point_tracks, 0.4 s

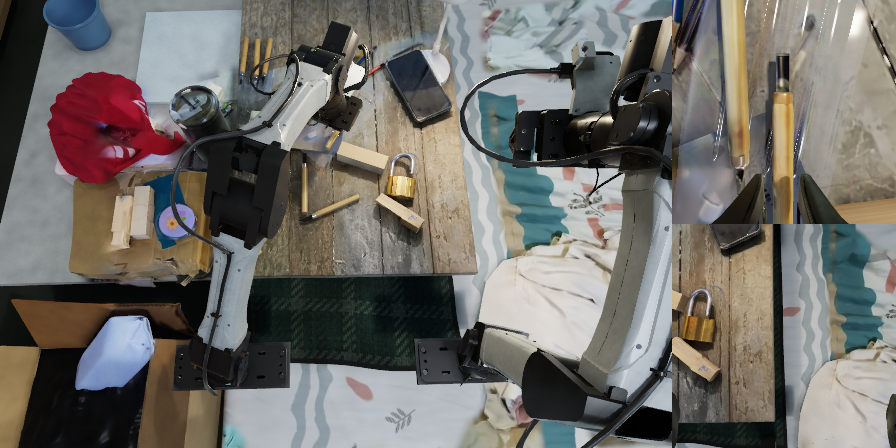R 291 -113 577, 2 -17 98, 100 -1 -2, 98. L 3 -218 897, 13 9 99, 89 43 -16, 18. Camera 824, -1 -33 -95
0: (604.9, 138.2, 0.458)
1: (507.4, 140.8, 0.578)
2: (595.7, 140.0, 0.575)
10: (329.0, 98.7, 0.779)
11: (345.6, 123.8, 0.894)
12: (329.5, 116.7, 0.900)

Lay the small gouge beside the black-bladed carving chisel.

0: (604.9, 138.2, 0.458)
1: (507.4, 140.7, 0.578)
2: (595.8, 139.8, 0.575)
10: (330.3, 105.5, 0.805)
11: (345.8, 131.3, 0.920)
12: (329.9, 124.1, 0.926)
